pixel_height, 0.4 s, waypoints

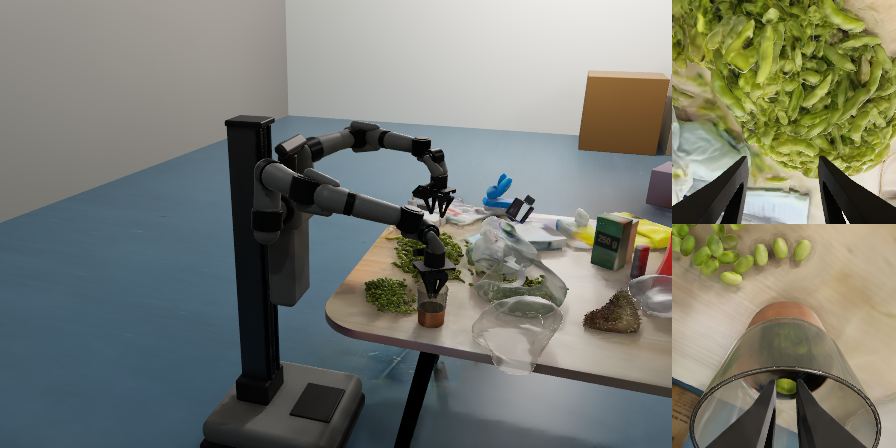R 264 744 1475, 0 100 0, 97 0 25, 12. L 341 658 1911, 0 100 0, -65 0 76, 44. Base. Camera 830, 0 34 94, 100 0 0

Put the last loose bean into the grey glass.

R432298073500500500498 L437213172500500500501 B500500500
